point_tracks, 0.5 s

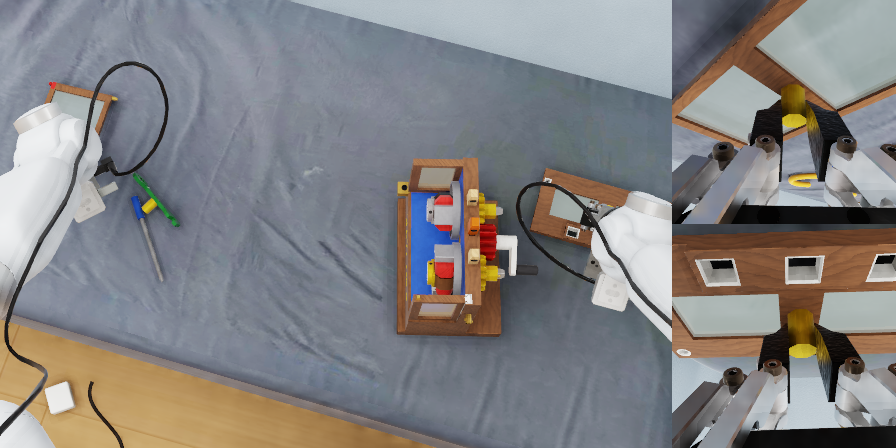R 397 -16 1462, 15 -15 98, -95 -28 10, 16. L -414 -122 1493, -26 -14 96, -87 47 -17, 15. Camera 1417, 0 -32 -95
0: (617.2, 225.8, 1.345)
1: (619.1, 216.4, 1.460)
2: (595.0, 209.6, 1.464)
10: (58.6, 147.3, 1.378)
11: (48.5, 147.5, 1.490)
12: (69.8, 136.8, 1.496)

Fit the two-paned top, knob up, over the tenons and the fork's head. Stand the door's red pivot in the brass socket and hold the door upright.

0: (624.6, 216.0, 1.313)
1: (620.3, 205.3, 1.430)
2: (606.6, 201.3, 1.432)
10: (51.9, 137.2, 1.348)
11: (46.9, 135.4, 1.461)
12: (59.3, 129.1, 1.464)
